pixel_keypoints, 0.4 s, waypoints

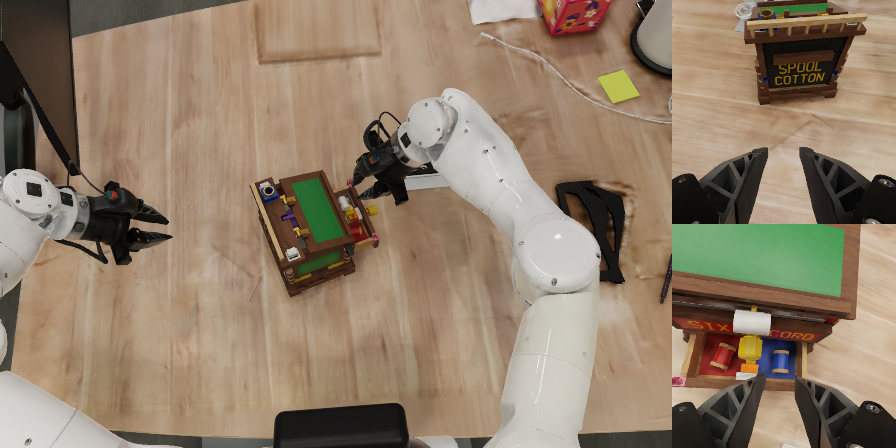R 50 -69 1173, -51 41 76, -40 -89 21, 23. L -308 11 1069, 63 15 76, 27 88 -39, 26. Camera 1169, -1 -40 -91

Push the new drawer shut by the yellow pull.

R603426518552460506551446503 L265494500
